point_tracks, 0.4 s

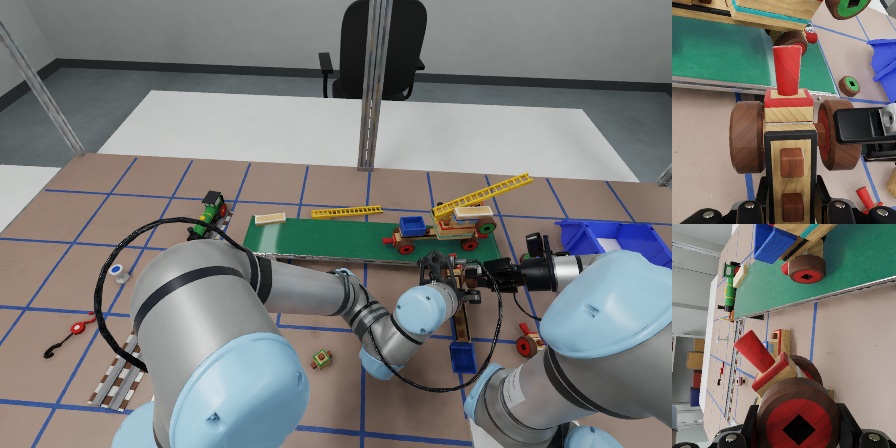R 332 133 850, -87 14 48, 47 54 70, 52. L 291 169 844, 51 8 86, 86 -10 -50, 32. Camera 897, 1 -67 -74
0: (527.4, 275.0, 0.793)
1: (468.9, 271.8, 0.825)
2: (474.8, 284.6, 0.875)
10: (444.1, 298.8, 0.741)
11: (467.2, 293.7, 0.831)
12: (445.1, 293.7, 0.857)

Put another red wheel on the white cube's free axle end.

0: (525.2, 275.0, 0.795)
1: (468.7, 275.6, 0.842)
2: (471.3, 281.1, 0.863)
10: (444.1, 298.8, 0.741)
11: (460.2, 293.7, 0.839)
12: (451.7, 293.7, 0.849)
